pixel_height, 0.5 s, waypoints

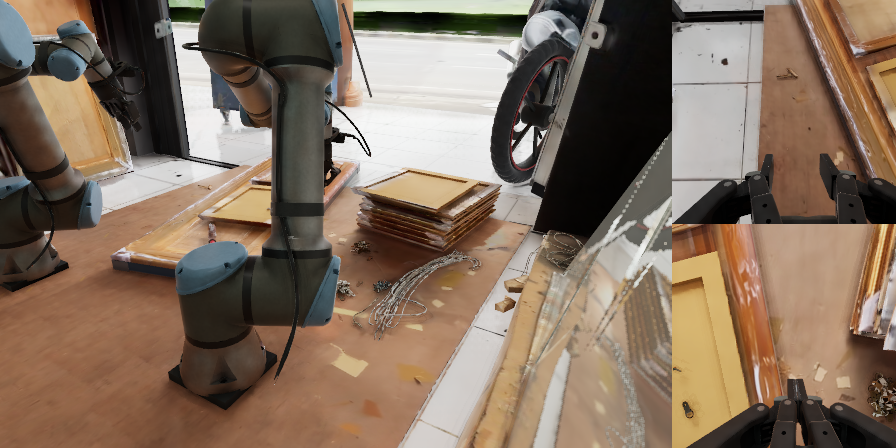R -45 454 1253, 2 99 11, 90 3 -44, 3. L -640 293 1414, 22 90 36, 85 0 -52, 49. Camera 575, 0 41 91, 100 0 0

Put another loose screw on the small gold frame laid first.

R308171124513475495497 L132127282500500500501
